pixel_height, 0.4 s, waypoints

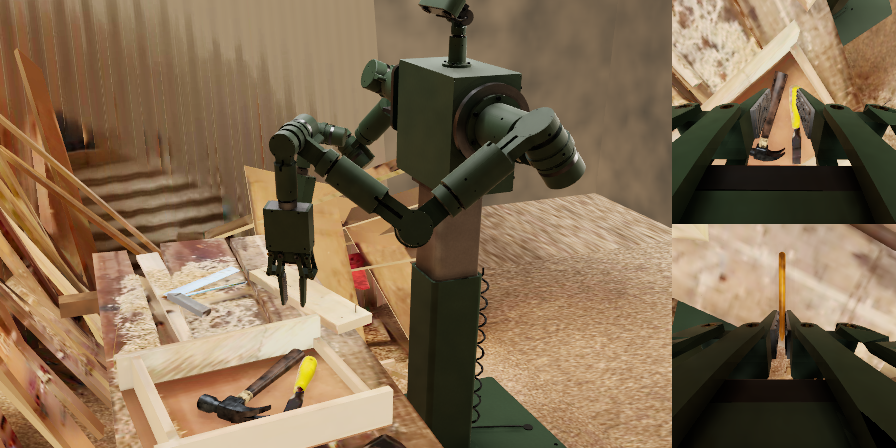R -142 869 2208, -19 97 -17, -67 0 74, 6. L -89 721 1527, 3 99 13, 98 0 -22, 32. Camera 896, 0 34 94, 100 0 0

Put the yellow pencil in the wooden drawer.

R287227098498495501494 L294298175500500500502
